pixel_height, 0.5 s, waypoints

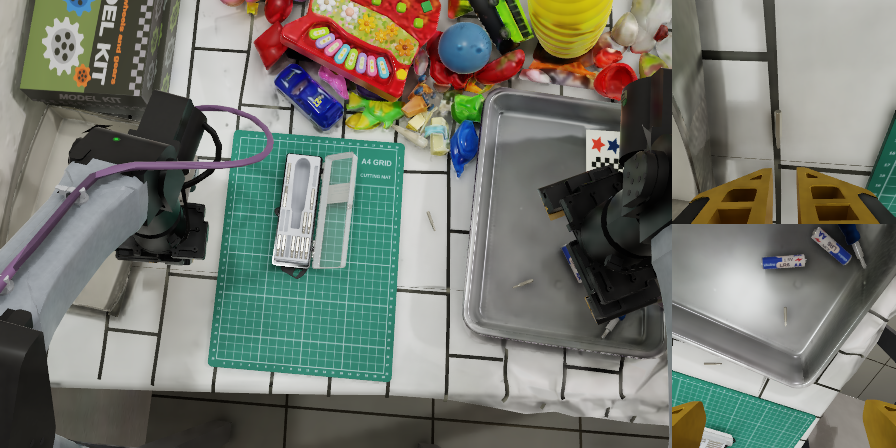R 238 669 118, -1 100 -1, 34 -1 -94, 78. L -198 812 149, -9 99 -11, 99 9 -6, 8. Camera 849, 0 98 22, 100 0 0

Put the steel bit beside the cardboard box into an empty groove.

R579254179500500500501 L170241035512500499499
